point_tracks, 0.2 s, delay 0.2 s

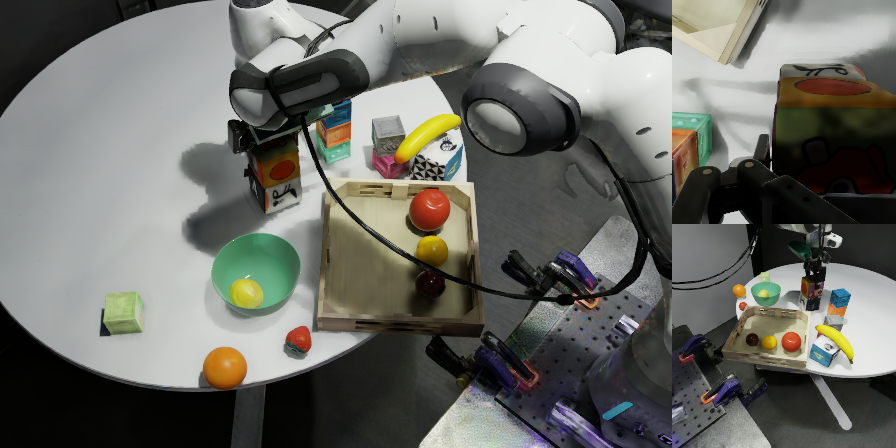R -117 -132 1275, 0 57 82, -89 38 -26, 87. Camera 1110, 0 -56 -83
0: (267.0, 105.7, 1.176)
1: (298.8, 141.9, 1.289)
2: (245.4, 162.6, 1.260)

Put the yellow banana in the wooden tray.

0: (271.5, 95.2, 1.147)
1: (304.4, 134.3, 1.258)
2: (248.2, 152.8, 1.233)
